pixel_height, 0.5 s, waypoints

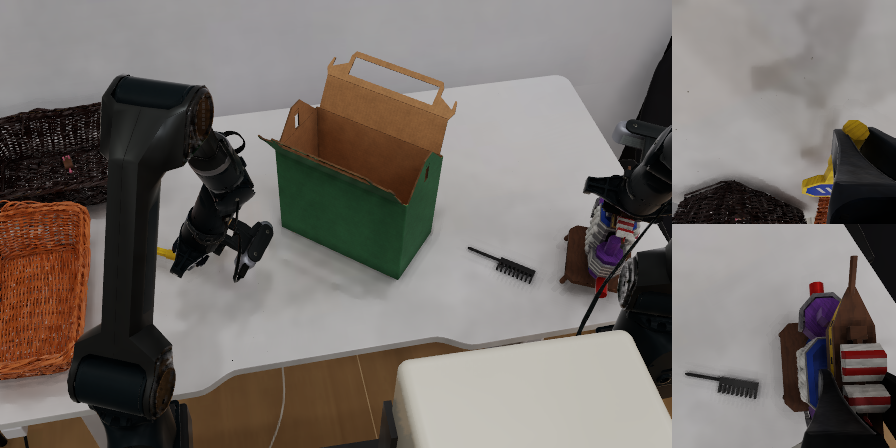R 426 818 706, 8 90 42, 96 4 -28, 26. L -230 934 704, -36 92 13, -35 0 -94, 14. Camera 989, 0 77 64, 100 0 0

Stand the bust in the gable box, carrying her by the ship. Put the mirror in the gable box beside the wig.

R607168245513462493474 L190258054500500500486
